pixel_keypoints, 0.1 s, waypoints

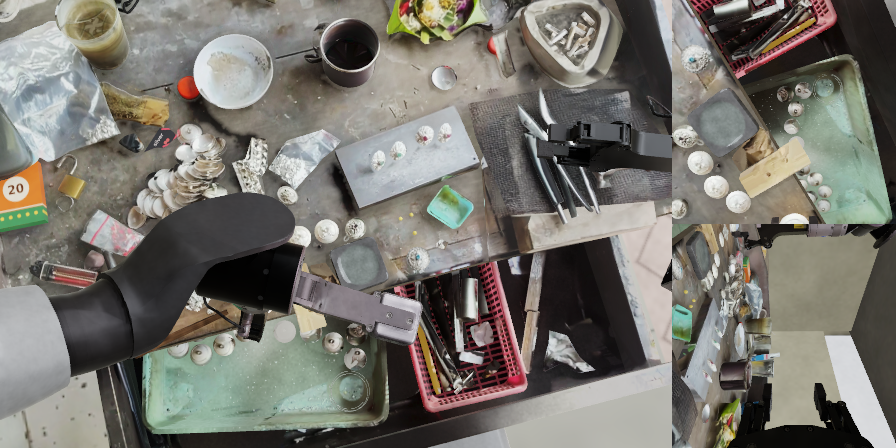R 233 -85 877, -99 -11 2, 0 -25 -97, 41. L -82 85 931, -3 20 98, -22 95 -20, 29. Camera 1116, 0 -24 -97

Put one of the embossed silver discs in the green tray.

R834397499714393497727365502 L426627494426650499433626492
